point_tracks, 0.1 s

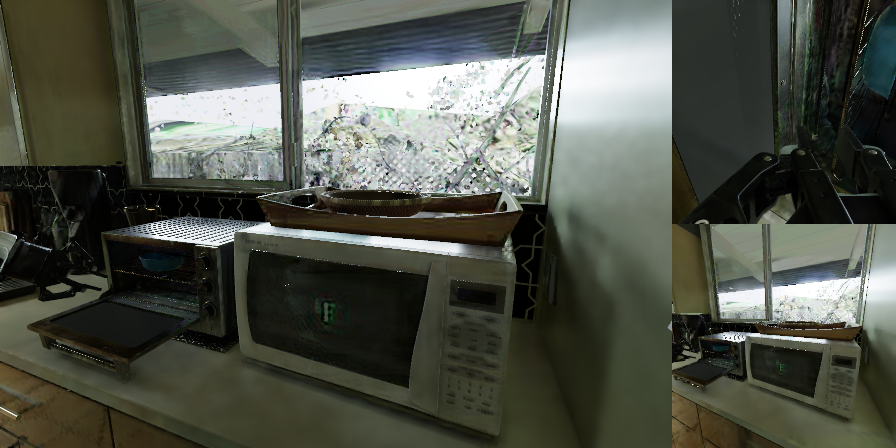R -562 136 771, 57 43 70, 23 -90 37, 27. Camera 447, 0 -98 -19
0: (35.8, 264.3, 0.687)
1: (92.6, 291.6, 0.762)
2: (102.5, 272.1, 0.780)

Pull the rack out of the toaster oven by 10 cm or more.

0: (52.0, 256.8, 0.720)
1: (104.3, 283.1, 0.799)
2: (113.4, 264.2, 0.817)
